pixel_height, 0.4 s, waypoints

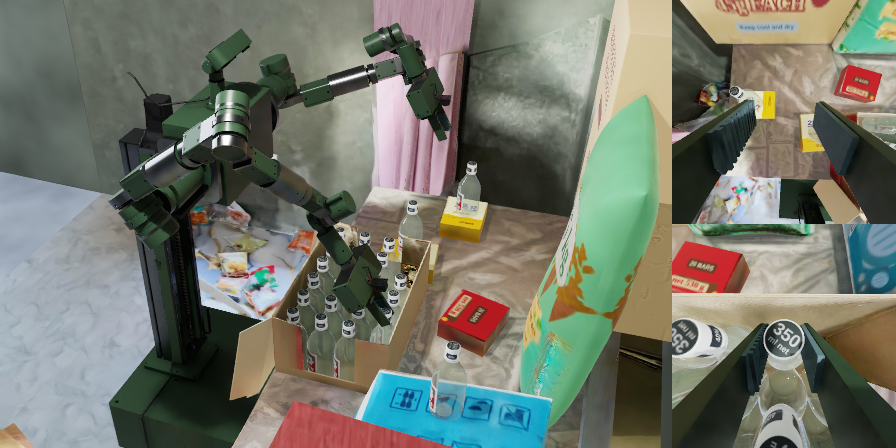R 111 1149 1314, 54 82 -17, -30 1 -95, 28. L 282 936 1802, 45 88 -14, -31 0 -95, 52. Camera 1303, 0 56 83, 100 0 0

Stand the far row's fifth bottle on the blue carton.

R385302195500500500472 L443132365500500500501
